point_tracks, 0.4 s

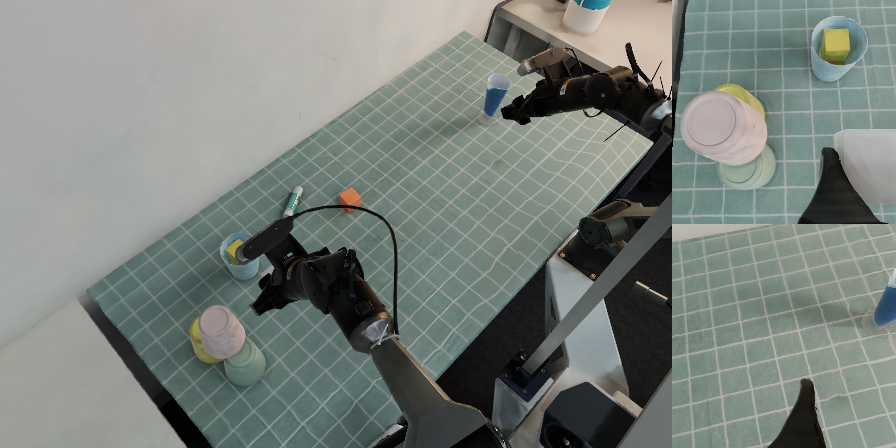R 371 -239 1071, -35 -5 94, 85 -44 29, 60. L -93 89 848, -39 10 91, 73 -57 38, 33. Camera 985, 0 -54 -84
0: (564.7, 95.3, 0.959)
1: (505.0, 113.1, 1.059)
2: (534.6, 98.2, 1.083)
10: (303.2, 278.7, 0.738)
11: (290.5, 269.5, 0.858)
12: (265.0, 289.6, 0.838)

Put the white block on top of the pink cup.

0: (564.6, 95.2, 0.959)
1: (504.9, 113.1, 1.059)
2: (534.7, 98.1, 1.083)
10: (277.1, 299.0, 0.717)
11: (261.0, 291.0, 0.833)
12: (240.1, 311.8, 0.813)
